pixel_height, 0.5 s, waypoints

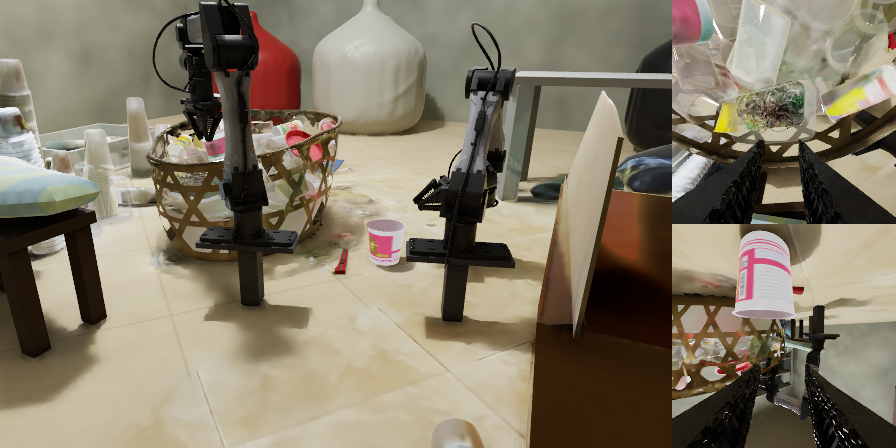R 219 378 1163, -93 37 -6, 6 -1 -100, 49. L -332 221 1217, -2 100 4, 74 5 -67, 37. Camera 548, 0 35 94, 100 -1 0

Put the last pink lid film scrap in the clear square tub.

R420203170499500499499 L206135329500499499501
